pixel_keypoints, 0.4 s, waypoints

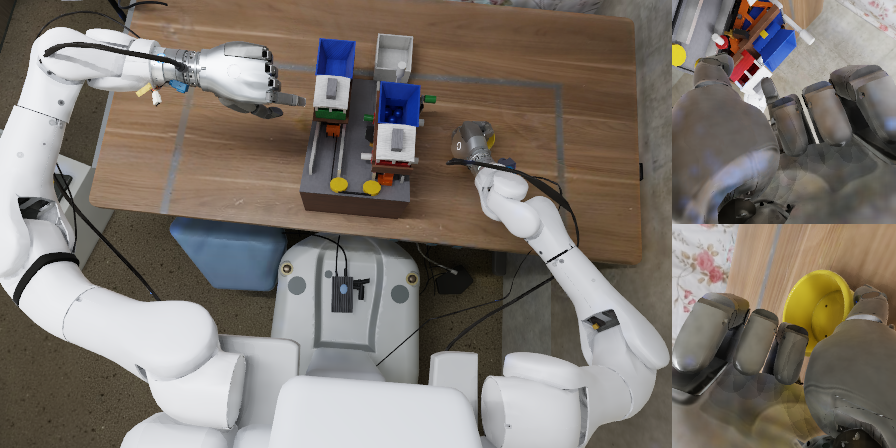R 375 -221 1066, 68 -40 61, 60 79 -15, 68, tips -71 -123 238, -69 -207 238, -29 -143 139, -8 -144 134, 11 -149 126. L -86 -214 738, 47 -11 87, 85 -21 -49, 36, tips -66 144 221, -65 190 222, -33 153 124, -12 156 120, 8 161 112. Camera 1037, 0 -20 -98

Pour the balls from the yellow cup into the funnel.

R620394500629350503657399499t500500500i500500500l500500500 L409308499466315498440332501t500501500i500499500r500500500
